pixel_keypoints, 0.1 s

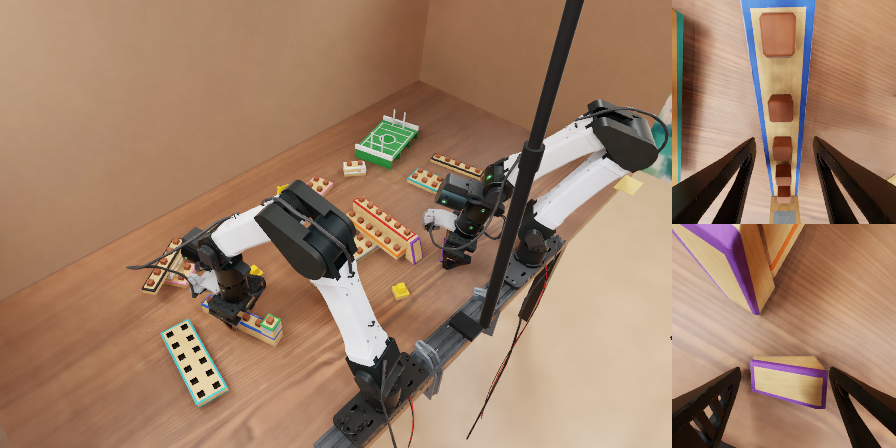R 279 69 1204, -25 64 73, 27 -68 68, 91. L -206 200 1057, 0 71 71, 46 -63 63, 59. Camera 912, 0 -71 -70

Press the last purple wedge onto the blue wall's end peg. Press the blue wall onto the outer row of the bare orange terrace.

R634495500610568498615516502 L398587503417618504395661500
